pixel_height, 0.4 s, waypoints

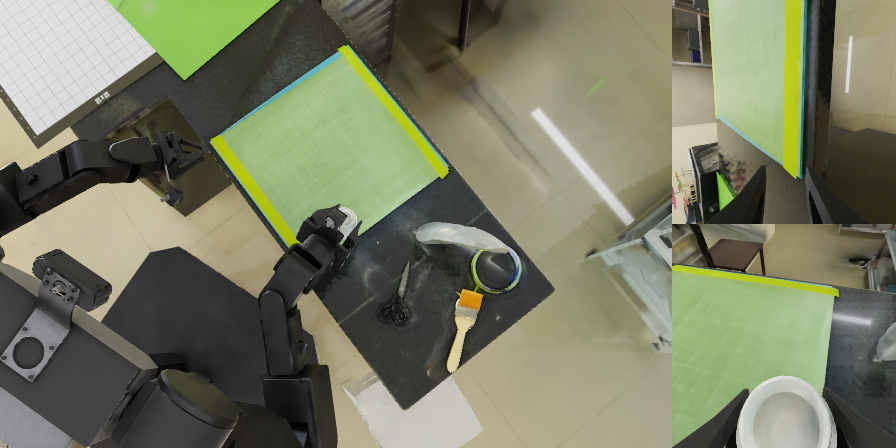R 16 1207 238, 53 49 69, 79 1 -61, 49. L -280 1246 377, 79 55 26, -45 82 -35, 27. Camera 1288, 0 98 18, 100 0 0

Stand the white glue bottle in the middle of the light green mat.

R338164077499489500487 L200154042500500500501
